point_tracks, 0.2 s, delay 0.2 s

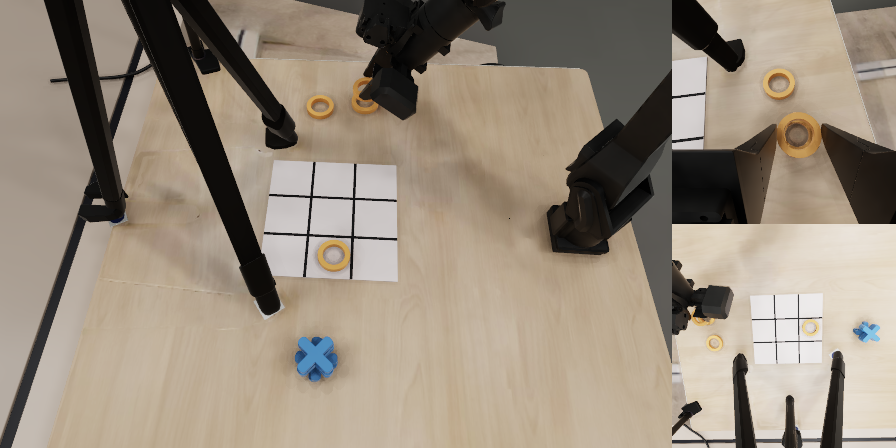R 48 -206 665, -57 30 77, 17 -87 46, 36. Camera 544, 0 -46 -89
0: (427.7, 33.0, 0.572)
1: (366.1, 98.1, 0.652)
2: (371.4, 70.2, 0.678)

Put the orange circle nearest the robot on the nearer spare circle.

0: (426.7, 35.1, 0.578)
1: (367.5, 89.8, 0.666)
2: (369.5, 79.9, 0.675)
